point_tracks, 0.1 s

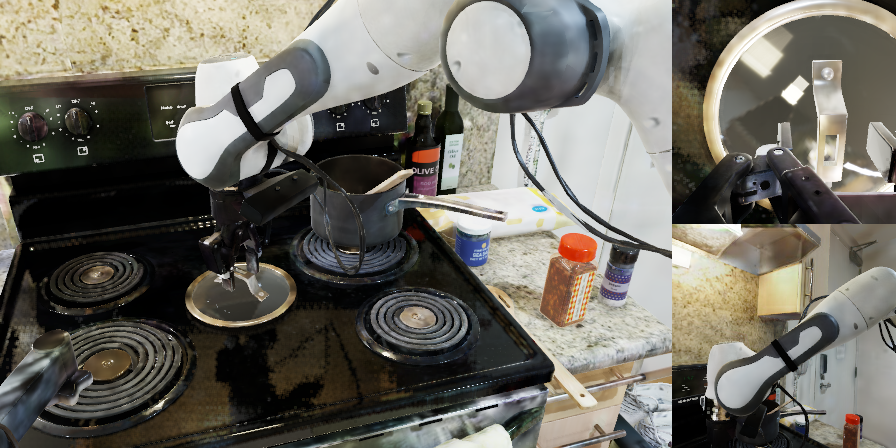R -151 81 978, -1 87 49, -55 40 -73, 54. Camera 574, 0 -87 -48
0: (235.8, 208.3, 0.919)
1: (256.2, 264.7, 1.005)
2: (225.1, 286.2, 0.951)

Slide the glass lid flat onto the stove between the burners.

0: (232.7, 167.8, 0.888)
1: (261.5, 225.7, 0.985)
2: (214.2, 255.1, 0.905)
